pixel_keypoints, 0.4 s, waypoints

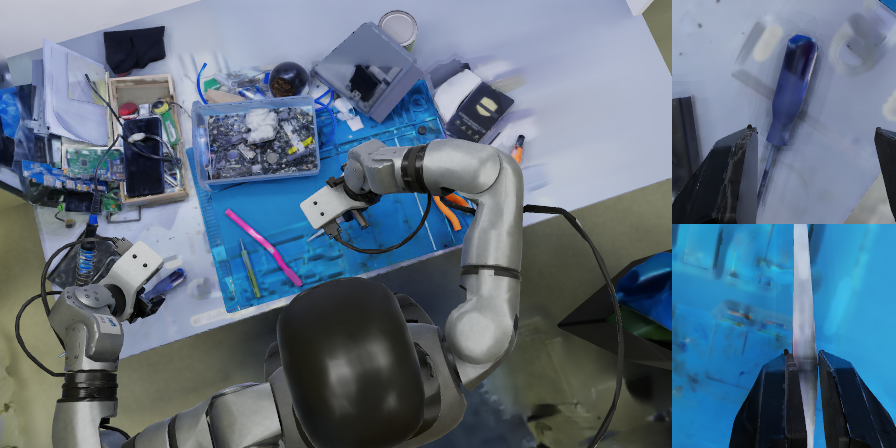R 16 -16 1019, -18 39 90, -53 -81 24, 9. L -289 101 950, 22 -7 97, 78 61 -13, 47. Camera 1045, 0 -20 -98

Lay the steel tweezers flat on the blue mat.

R521449499502501500500484499 L269620500329616500299578499
